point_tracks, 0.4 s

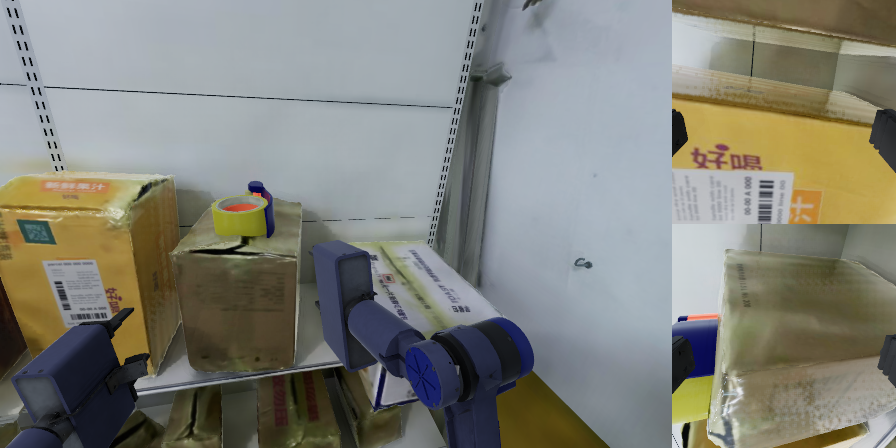R -28 91 525, -38 -12 92, 11 98 17, 82. L -318 179 502, 0 -34 94, 7 94 34, 82. Base. Head -11 24. Camera 538, 6 -91 -40
0: (349.1, 305.0, 0.415)
1: (315.1, 249.5, 0.516)
2: (322.4, 308.5, 0.533)
10: (74.5, 404.9, 0.389)
11: (142.1, 363.7, 0.519)
12: (123.3, 310.6, 0.484)
base: (0.000, 0.000, 0.000)
head: (-0.190, 0.419)

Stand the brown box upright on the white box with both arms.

0: (346.0, 337.2, 0.418)
1: (317.3, 273.3, 0.521)
2: (315.7, 332.2, 0.535)
10: (93.0, 372.7, 0.392)
11: (154.7, 334.9, 0.522)
12: (142.5, 282.2, 0.481)
head: (-0.189, 0.421)
